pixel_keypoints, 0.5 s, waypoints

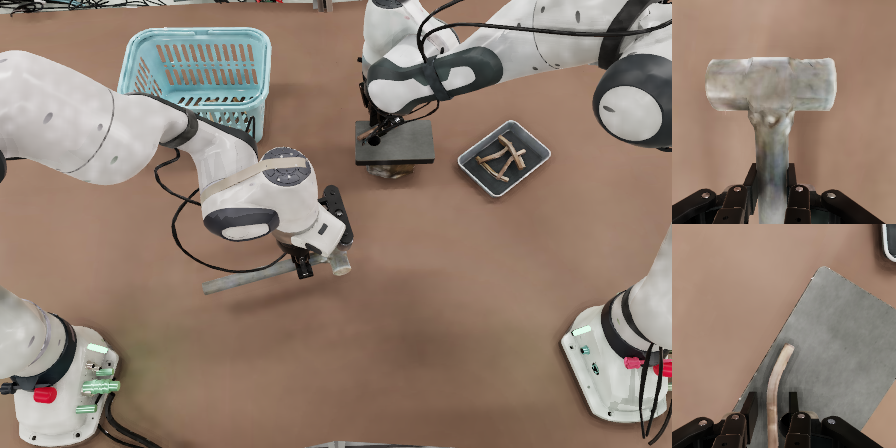R 95 -220 1188, 1 44 90, 52 76 -38, 28. L -72 76 1071, 0 45 89, 27 86 -43, 26. Camera 1071, -1 -45 -89

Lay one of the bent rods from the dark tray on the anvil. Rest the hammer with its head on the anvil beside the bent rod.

R568282462556330464568348467 L468498498472545504470532493
